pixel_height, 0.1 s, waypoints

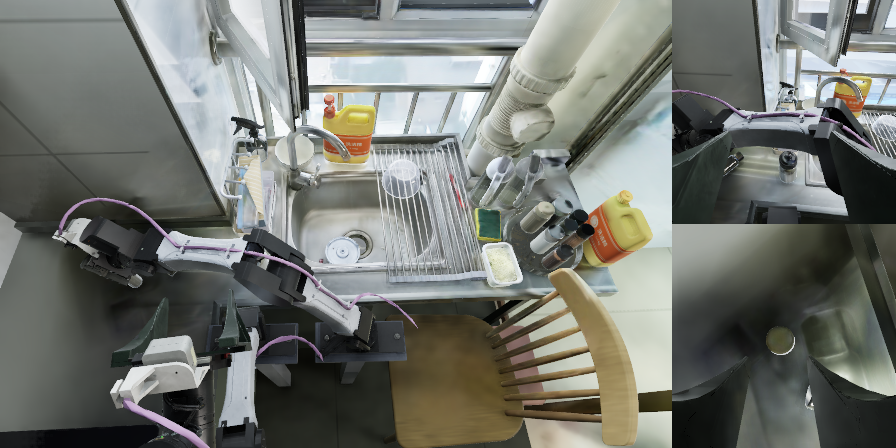R -497 822 334, -78 60 19, 23 0 97, 50. L -182 503 150, -13 -18 97, 99 0 14, 87. Camera 962, 2 88 48, 100 -2 0

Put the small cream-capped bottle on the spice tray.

R118265135501500500507 L197302459498500500501
